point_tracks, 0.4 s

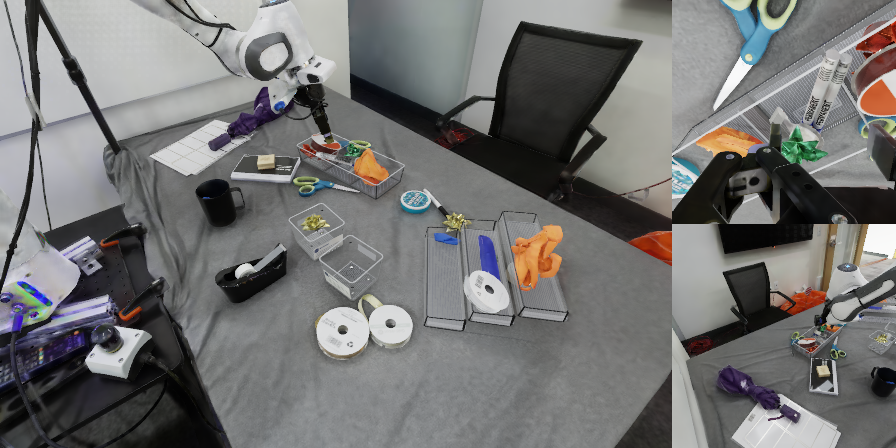R -23 -253 1002, 32 66 68, -17 -67 72, 66. Camera 624, -5 -74 -68
0: (312.1, 96.1, 0.920)
1: (330.1, 142.1, 0.971)
2: (325.4, 127.3, 1.033)

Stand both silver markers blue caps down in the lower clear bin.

0: (314.1, 96.6, 0.935)
1: (330.9, 142.4, 0.984)
2: (328.2, 127.4, 1.046)
